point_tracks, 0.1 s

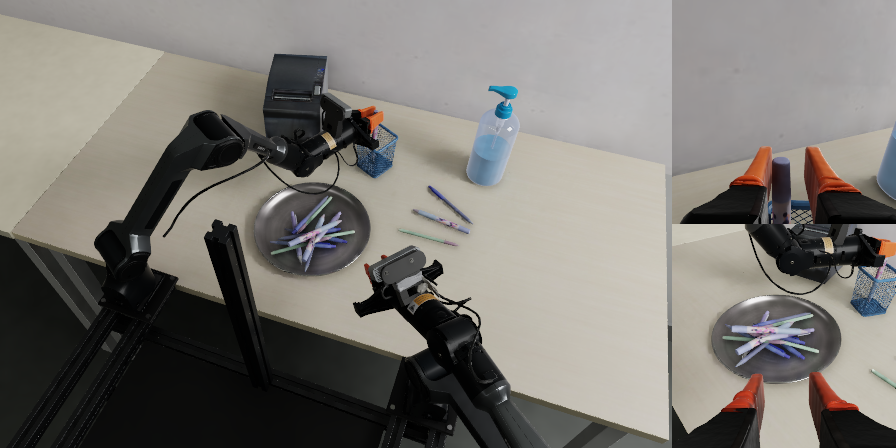R 75 75 982, -43 -43 79, 87 -42 25, 30. L 90 -254 1289, 78 -52 35, 62 55 -56, 22. Camera 1019, 0 -60 -80
0: (415.6, 304.1, 0.887)
1: (366.1, 273.1, 0.975)
2: (390.6, 260.6, 0.988)
10: (334.6, 138.5, 1.247)
11: (381.0, 118.4, 1.278)
12: (369.2, 110.4, 1.301)

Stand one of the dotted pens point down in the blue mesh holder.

0: (415.6, 304.0, 0.887)
1: (366.4, 272.9, 0.976)
2: (390.5, 260.6, 0.988)
10: (334.3, 137.8, 1.247)
11: (381.6, 118.5, 1.276)
12: (368.5, 109.6, 1.301)
